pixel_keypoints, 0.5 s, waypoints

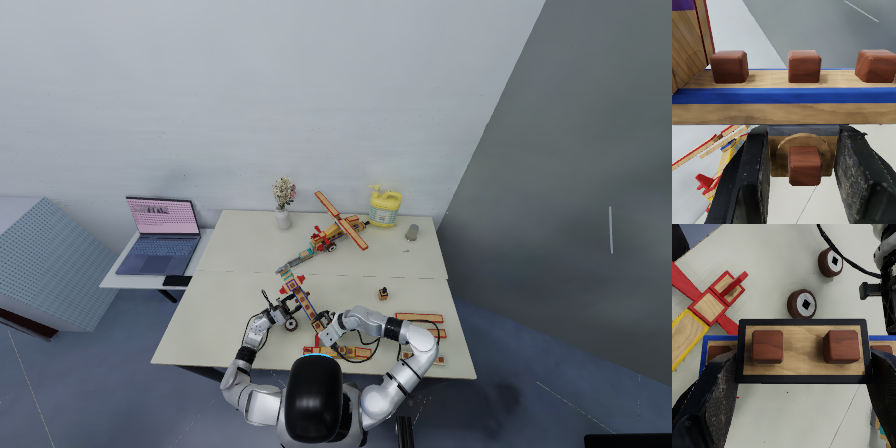R -51 354 868, -68 42 60, -53 -85 -1, 63. L -124 266 918, 84 -53 15, 53 85 1, 31. Camera 1066, -1 -65 -76

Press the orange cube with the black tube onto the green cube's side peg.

R510643501493672501478636500 L437638500468613498465606499
